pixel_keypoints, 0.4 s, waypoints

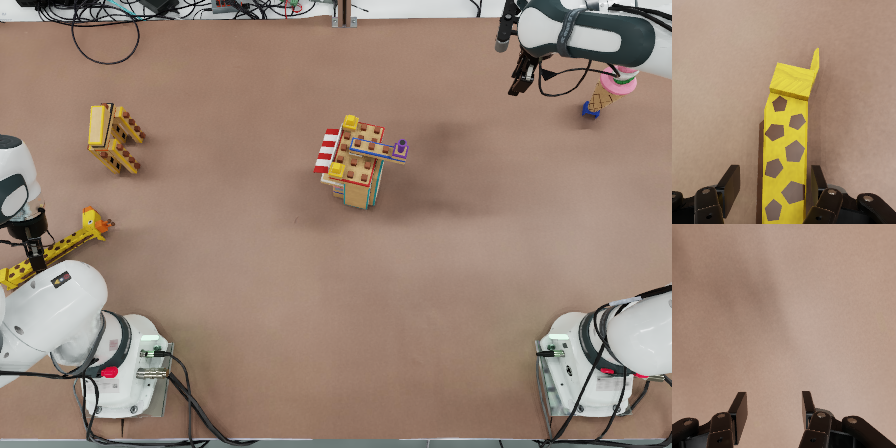R 428 -335 1012, 1 35 94, 29 -90 33, 50. L -729 94 1046, -25 72 65, -54 -66 52, 63. Camera 1038, -1 -35 -94

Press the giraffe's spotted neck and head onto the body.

R700235500676306501681276499 L194503501203539499208571503
